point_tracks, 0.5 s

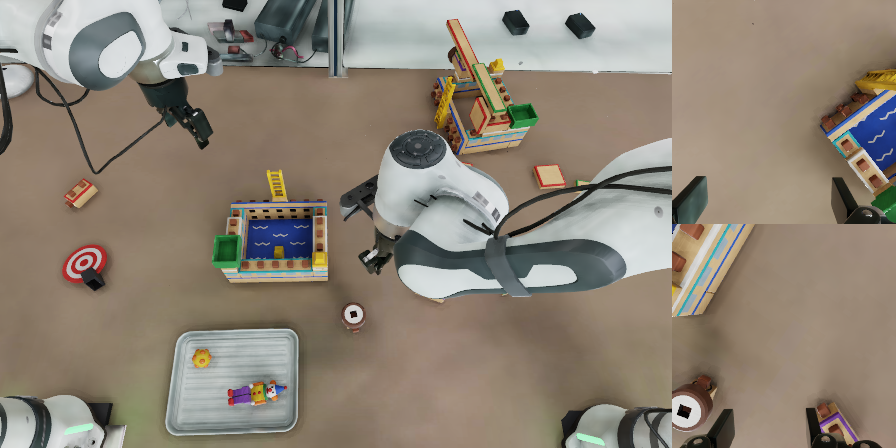R 104 74 826, 1 47 88, 81 -52 27, 55. L -296 -178 831, 0 46 89, 80 54 -28, 88. Camera 904, 1 -45 -89
0: (395.1, 233.6, 0.720)
1: (373.3, 271.2, 0.816)
2: (402.3, 250.7, 0.836)
10: (166.9, 90.7, 0.724)
11: (207.7, 148.2, 0.816)
12: (170.3, 122.7, 0.846)

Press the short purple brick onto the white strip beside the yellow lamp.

0: (464.7, 250.9, 0.715)
1: (442.7, 291.8, 0.806)
2: (452.6, 258.5, 0.838)
10: (166.9, 90.7, 0.724)
11: (207.6, 148.3, 0.816)
12: (170.2, 122.8, 0.846)
